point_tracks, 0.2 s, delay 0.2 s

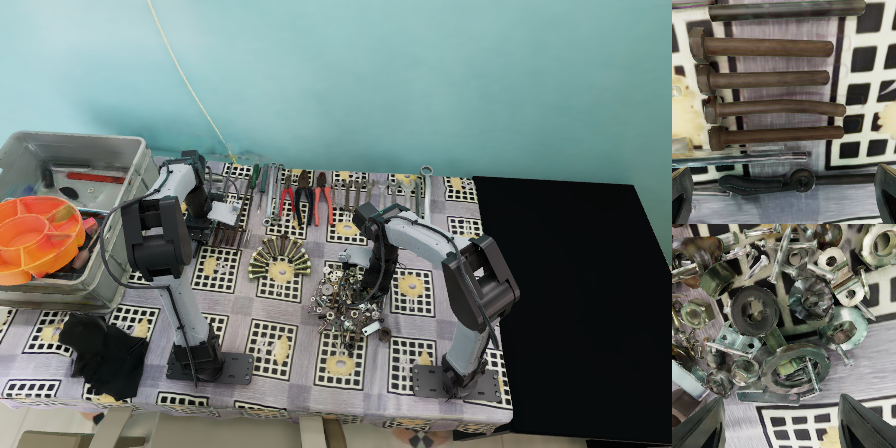R 102 158 982, -7 69 72, 32 -67 67, 61. L -351 10 1080, -1 54 84, -12 83 -54, 98. Camera 977, 1 -53 -85
0: (383.8, 256.4, 0.895)
1: (372.2, 298.9, 0.954)
2: (380.1, 274.0, 1.009)
10: (197.9, 202.4, 0.979)
11: (203.7, 246.0, 1.048)
12: (216.3, 210.5, 1.111)

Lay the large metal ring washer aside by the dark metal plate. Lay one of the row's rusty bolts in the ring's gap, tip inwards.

0: (383.4, 257.2, 0.906)
1: (371.7, 299.2, 0.966)
2: (379.7, 274.6, 1.020)
10: (199.4, 203.3, 0.988)
11: (205.3, 246.3, 1.057)
12: (217.6, 211.0, 1.121)
